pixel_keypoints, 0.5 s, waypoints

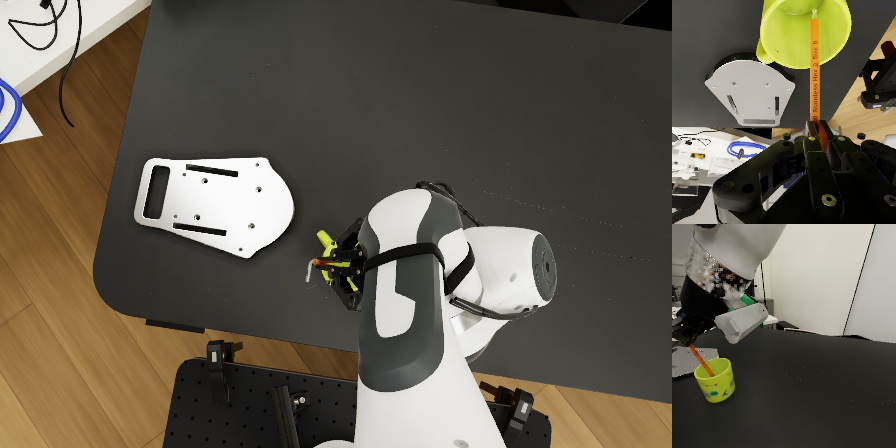R -15 59 813, -66 4 75, -13 98 -17, 9. Camera 998, 0 -16 -99

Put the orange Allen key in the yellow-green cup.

R551553547495544542494563544
